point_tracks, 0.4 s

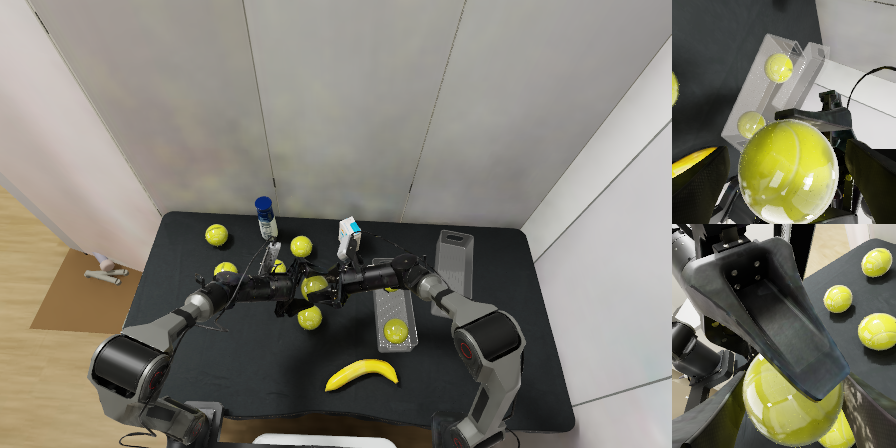R -48 153 930, -93 22 30, 17 -46 87, 64. L -50 153 935, 82 8 57, 36 -84 -40, 92. Camera 1060, 2 -55 -83
0: (363.3, 279.0, 0.894)
1: (311.9, 298.5, 0.893)
2: (319.5, 277.5, 0.966)
10: (269.8, 288.0, 0.866)
11: (323.1, 268.7, 0.912)
12: (307.6, 304.6, 0.957)

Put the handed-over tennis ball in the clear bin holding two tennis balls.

0: (375.8, 276.0, 0.896)
1: (329.3, 299.3, 0.918)
2: (334.7, 279.8, 0.974)
10: (257.1, 278.2, 0.868)
11: (310.3, 265.3, 0.928)
12: (290.3, 302.0, 0.959)
